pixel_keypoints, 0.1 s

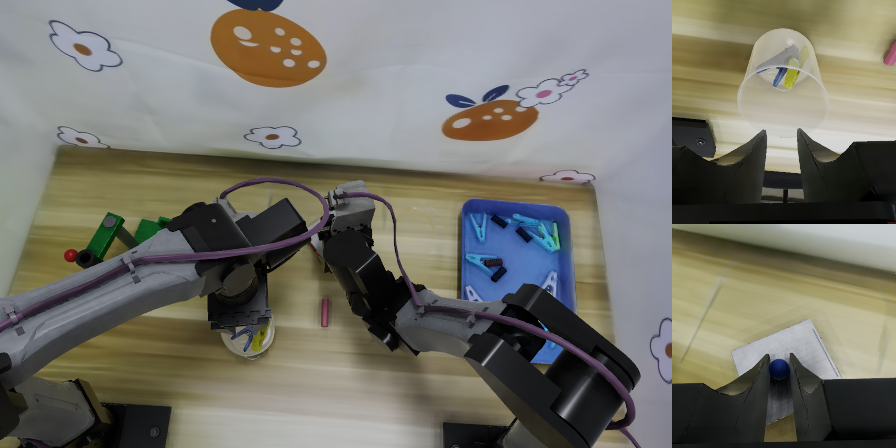R -7 8 872, -29 -65 70, 96 -21 20, 17. L -132 144 756, -6 36 93, 99 -6 9, 26. Camera 862, 1 -37 -93

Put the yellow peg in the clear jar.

R515585503490503501501499495 L397619479425641482396645485
